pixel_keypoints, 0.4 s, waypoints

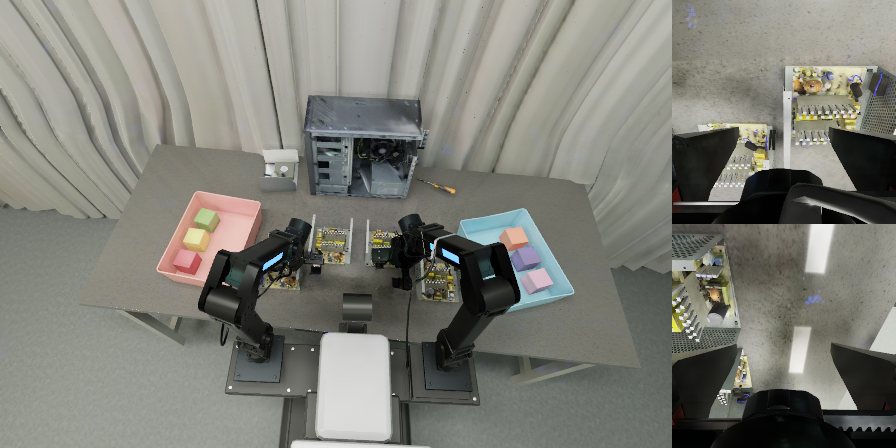R 175 146 1092, -30 48 83, -6 86 -51, 84. L -119 135 1094, 2 34 94, -100 -5 4, 83. Camera 1146, 0 -51 -86

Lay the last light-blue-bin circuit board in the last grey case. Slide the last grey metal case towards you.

R577550494556548495558599491 L456551500444564500479567500
